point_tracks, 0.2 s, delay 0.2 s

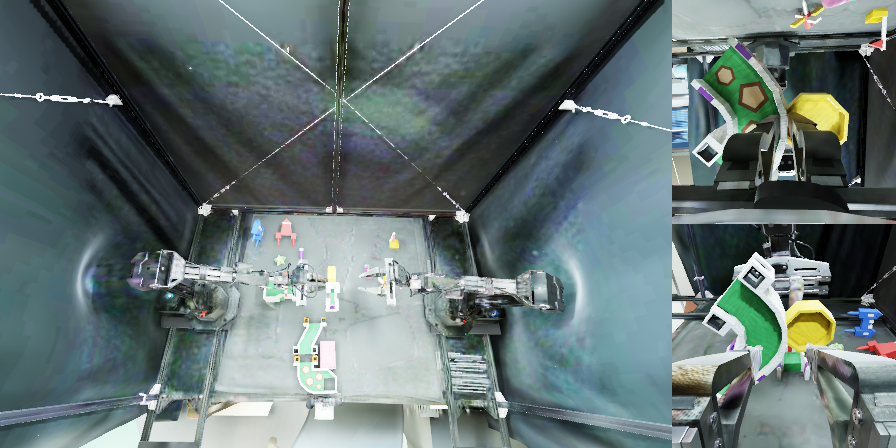R 84 195 993, -99 4 14, 2 -90 43, 31. L -35 207 1021, 96 13 26, 2 -91 41, 5. Camera 1226, 2 -45 -90
0: (398.1, 282.4, 0.976)
1: (361.3, 290.5, 0.982)
2: (361.1, 275.4, 1.004)
10: (290.7, 281.6, 0.990)
11: (325.8, 280.9, 1.026)
12: (325.6, 288.3, 1.016)

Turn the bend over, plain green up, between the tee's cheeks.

0: (392.5, 283.8, 0.984)
1: (356.3, 292.7, 0.992)
2: (356.1, 277.4, 1.015)
10: (291.0, 281.9, 0.995)
11: (326.5, 281.9, 1.023)
12: (326.3, 287.7, 1.014)
